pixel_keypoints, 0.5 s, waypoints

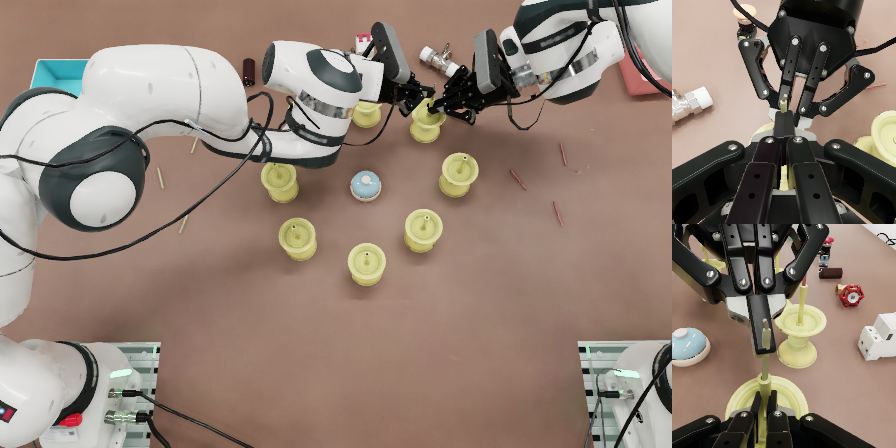R 207 -245 1087, -77 19 61, 1 -95 32, 8. L 183 -263 1034, 84 0 54, 25 89 -39, 3. Camera 1051, -4 -32 -95

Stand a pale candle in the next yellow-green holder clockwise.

R650299502597335503596323501 L545298497592313502589303499
